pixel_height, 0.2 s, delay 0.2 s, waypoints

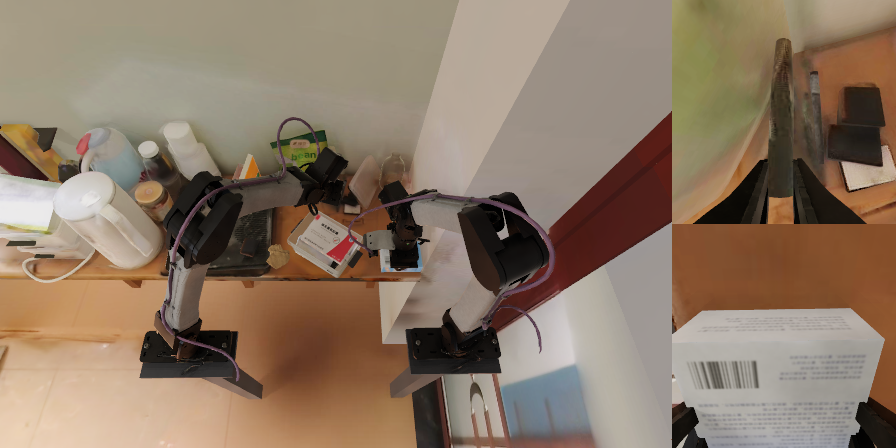R 173 896 418, 0 100 1, -1 -1 100, 68. L -18 838 595, 15 79 60, 96 2 -27, 12. Camera 922, 1 87 50, 100 -1 0

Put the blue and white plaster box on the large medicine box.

R398251058500500500459 L325182121502500499488
